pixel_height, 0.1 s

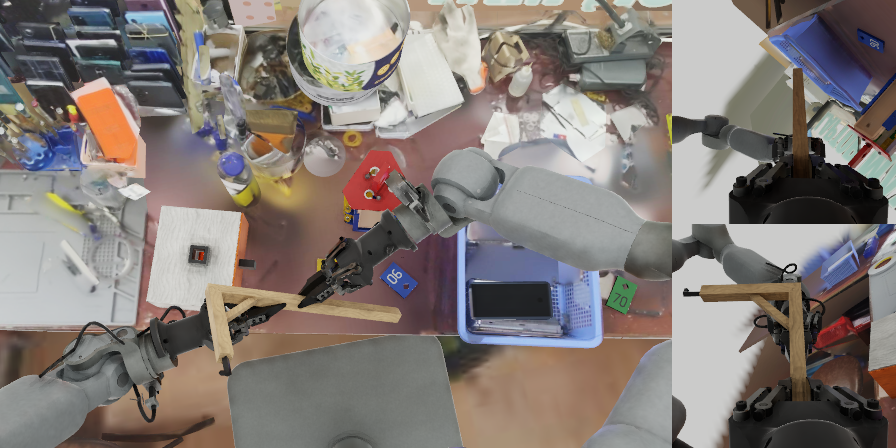R -52 996 132, -79 27 -54, -27 65 71, 18. L -88 987 127, 94 2 34, -27 65 71, 18. Camera 1228, 0 97 25, 100 0 0

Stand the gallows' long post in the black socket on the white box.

R302300232499500500523 L278303241500500500482
